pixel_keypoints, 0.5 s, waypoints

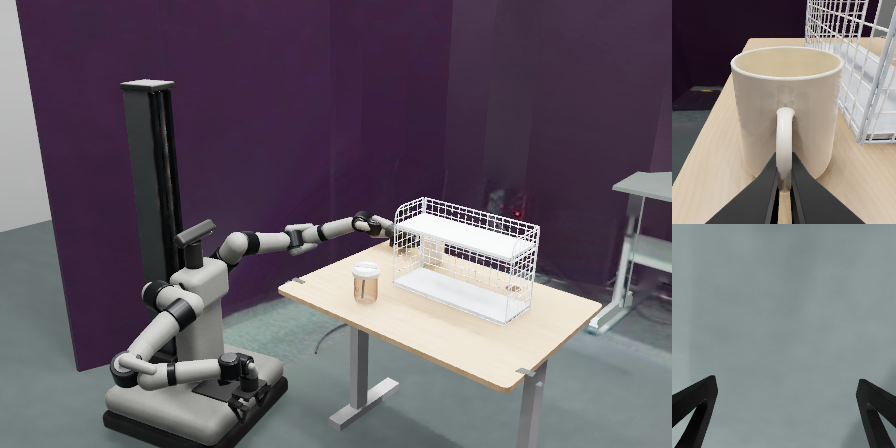R -262 580 1926, 0 94 34, 48 -30 82, 89. L 288 70 2165, 68 35 -64, -73 23 -65, 6. Base. Camera 857, 0 -94 -34

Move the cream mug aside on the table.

R414730500406793502425767498 L557502496581520497584519494 B500500500
